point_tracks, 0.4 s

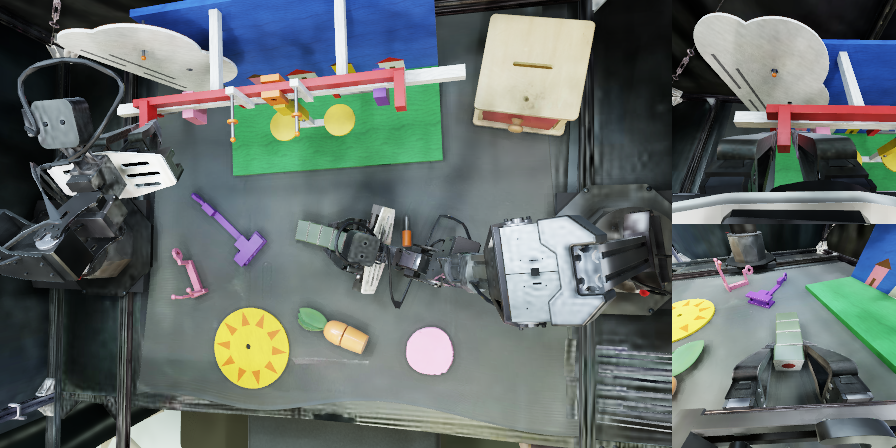R -8 26 877, -81 -22 55, 25 -97 -2, 38. L -248 -126 635, 11 -74 66, 97 -6 -23, 12. Camera 875, -23 -5 -97
0: (388.8, 255.1, 0.812)
1: (327.6, 253.9, 0.878)
2: (335.4, 223.1, 0.877)
10: (108.8, 191.2, 0.555)
11: (158.1, 126.6, 0.631)
12: (136.5, 129.2, 0.638)

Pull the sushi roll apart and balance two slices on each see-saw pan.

0: (388.4, 256.8, 0.770)
1: (327.6, 243.5, 0.837)
2: (330.7, 232.4, 0.836)
10: (108.7, 190.6, 0.555)
11: (165.4, 125.4, 0.629)
12: (129.5, 129.8, 0.641)
